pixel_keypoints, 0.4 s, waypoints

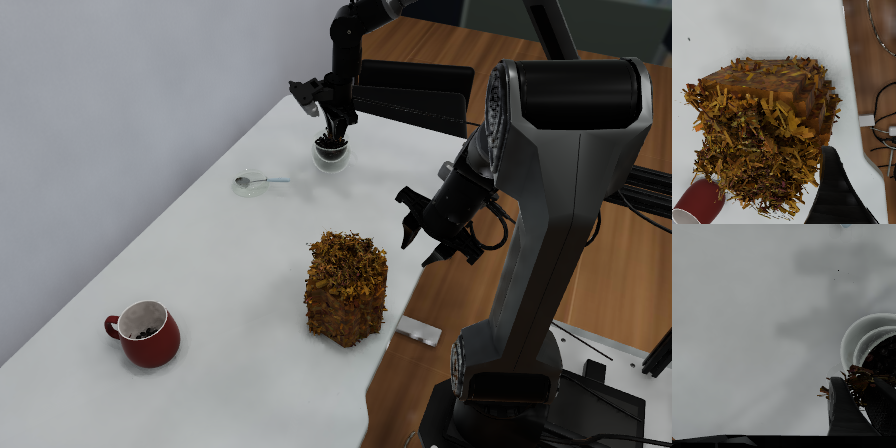R -1 -199 1090, -3 71 71, -43 -65 63, 17. L 128 41 784, -28 57 77, 72 65 -22, 35. Camera 780, 0 -71 -71

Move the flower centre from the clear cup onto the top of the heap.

R508289443506373451502365443 L629492511601580504577536511
